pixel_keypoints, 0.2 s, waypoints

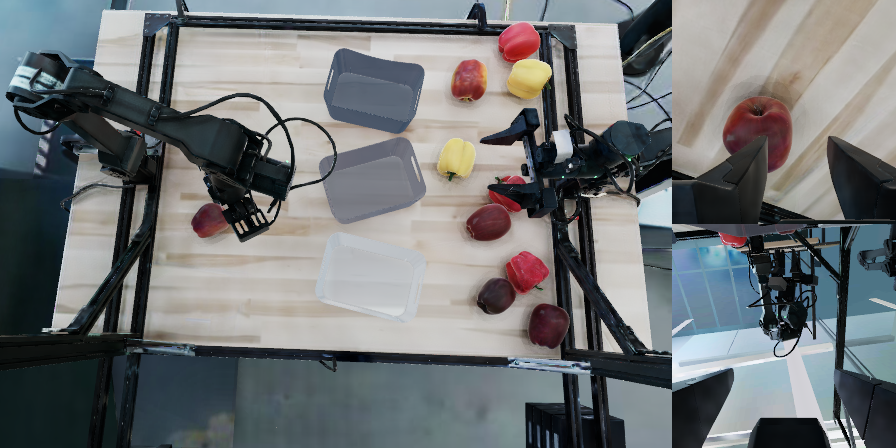R 262 -102 780, -100 3 -9, 6 95 -31, 80. L -198 -32 871, -17 35 92, 51 83 -22, 30. Camera 959, 0 -21 -98

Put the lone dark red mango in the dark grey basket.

R720408500 L384431506393487506382459503
